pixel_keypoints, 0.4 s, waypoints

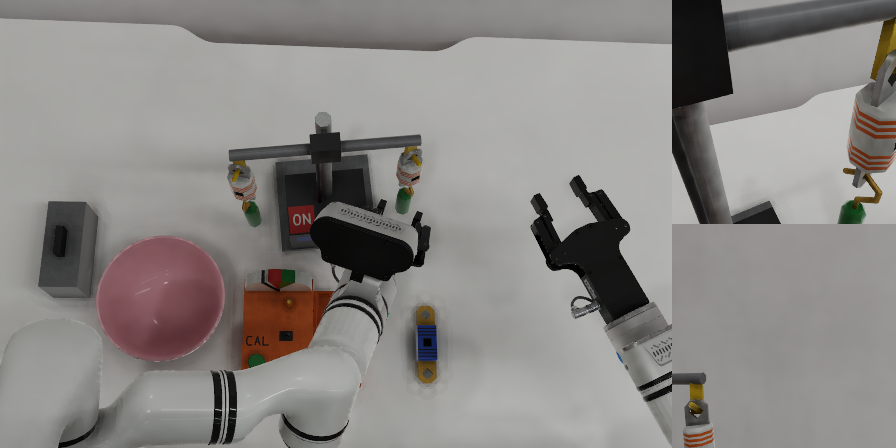R 237 -25 915, -43 -86 28, 90 -41 13, 41. L 70 -7 995, 27 -49 83, 94 32 -11, 37. Camera 1057, 0 -31 -95

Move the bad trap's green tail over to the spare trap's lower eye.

R781614500695482500749446501 L545540538588473535547451534
